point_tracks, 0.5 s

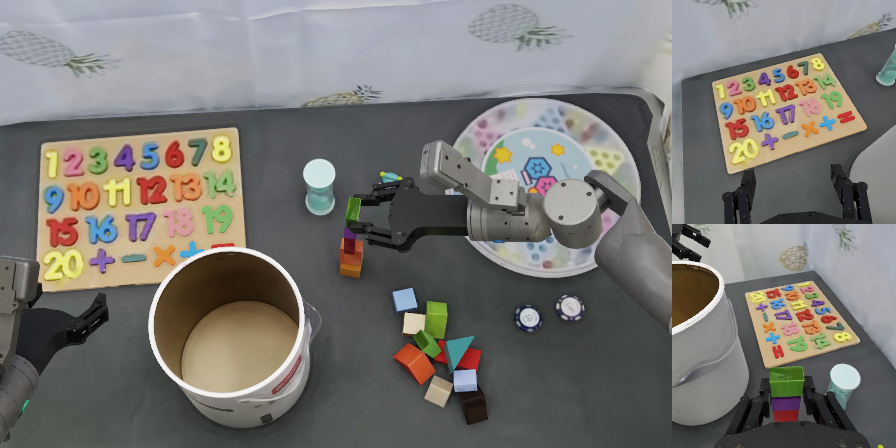R 31 -13 1033, -93 -2 38, 17 -91 37, 29. L -319 87 995, 13 -50 86, 99 15 -7, 72. Camera 1149, 0 -38 -92
0: (455.9, 215.1, 0.988)
1: (357.6, 232.2, 1.024)
2: (363.8, 195.8, 1.043)
10: (21.9, 361.2, 0.892)
11: (105.5, 303.1, 0.992)
12: (30.6, 290.9, 0.998)

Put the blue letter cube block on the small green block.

0: (456.5, 215.8, 0.990)
1: (357.4, 237.8, 1.024)
2: (365.3, 191.8, 1.047)
